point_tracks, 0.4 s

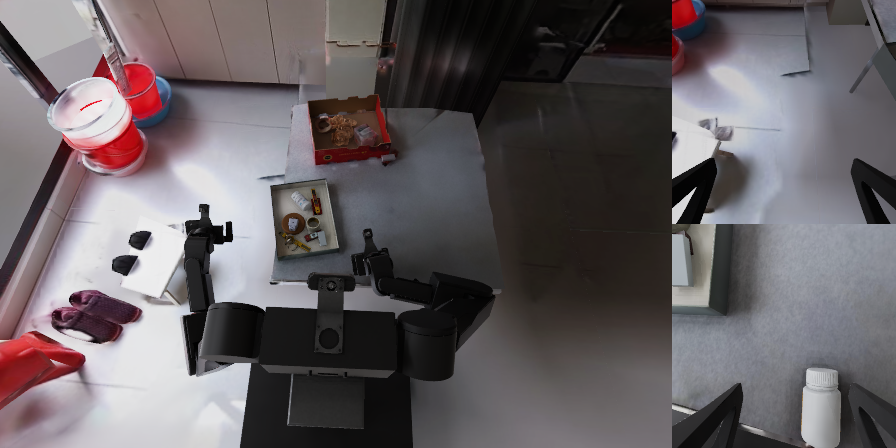R 102 117 1281, -12 -3 99, 98 -18 12, 75. L -407 -1 1302, 0 -40 92, 100 4 2, 99. Camera 1255, 1 -47 -88
0: (375.1, 264.0, 1.162)
1: (353.0, 262.2, 1.275)
2: (380.9, 256.5, 1.286)
10: (203.9, 239.3, 1.192)
11: (232.7, 224.3, 1.303)
12: (197.1, 222.9, 1.301)

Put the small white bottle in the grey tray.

0: (379.9, 268.9, 1.154)
1: (357.6, 266.3, 1.268)
2: (385.8, 261.2, 1.278)
